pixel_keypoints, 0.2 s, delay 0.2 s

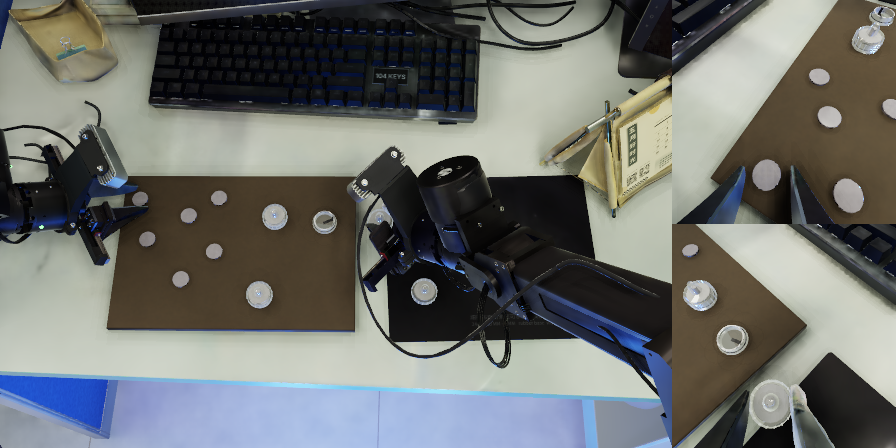R 57 -4 883, -49 -16 85, 70 -66 28, 29. L -254 -31 929, 71 -12 70, 49 80 -36, 32. Camera 861, -3 -39 -92

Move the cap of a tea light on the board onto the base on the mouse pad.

R647528484577517497602489492 L203478500307490499288437501
